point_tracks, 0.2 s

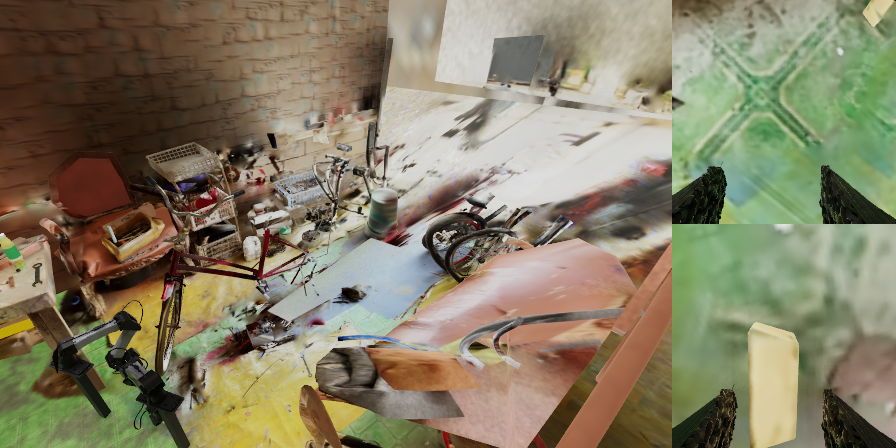R -992 1123 1970, -16 72 68, 72 -39 58, 45. L -1152 940 2030, 45 78 43, -15 54 -83, 48. Camera 1269, 0 -83 -55
0: (159.6, 412.0, 1.888)
1: (157.9, 423.3, 1.951)
2: (169.3, 415.2, 1.989)
10: (127.5, 370.4, 1.979)
11: (138.2, 388.0, 2.002)
12: (145.3, 377.3, 2.059)

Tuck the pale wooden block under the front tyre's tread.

0: (157.3, 403.9, 1.867)
1: (152.9, 414.0, 1.931)
2: (163.7, 404.8, 1.974)
